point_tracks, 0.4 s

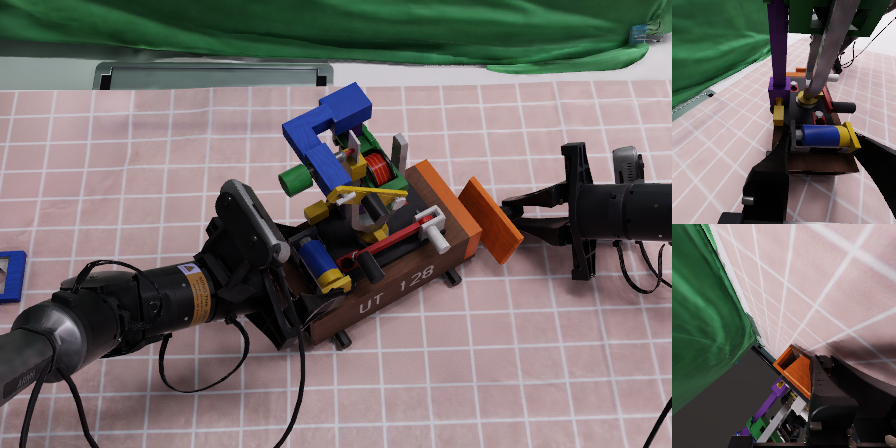R 200 -14 962, -79 -2 62, 13 97 20, 18. L -26 42 861, 74 -14 66, 52 75 -42, 71. Camera 861, 0 -49 -87
0: (625.8, 212.1, 0.888)
1: (516.1, 194.2, 0.958)
2: (519.3, 227.6, 0.966)
10: (208.2, 289.8, 0.782)
11: (333.8, 302.9, 0.842)
12: (287.1, 232.0, 0.880)

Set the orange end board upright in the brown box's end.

0: (615.4, 197.6, 0.892)
1: (507.2, 190.0, 0.964)
2: (509.1, 207.6, 0.968)
10: (208.3, 290.1, 0.782)
11: (332.0, 300.1, 0.843)
12: (288.7, 234.6, 0.878)
